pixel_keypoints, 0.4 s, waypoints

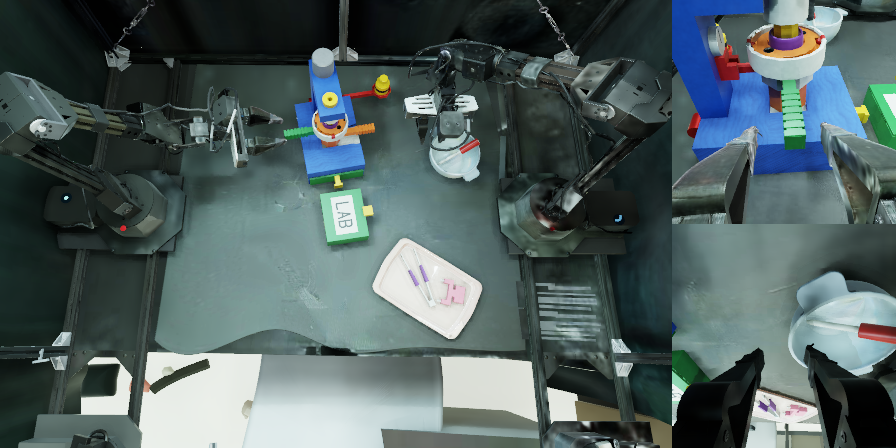R 219 -195 989, 0 60 80, 100 -3 3, 33. L -124 -203 945, 95 -11 30, 19 95 -26, 41. Camera 983, 1 -27 -96

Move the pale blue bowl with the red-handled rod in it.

R603334540584396535603395535 L389367500446379501442347499
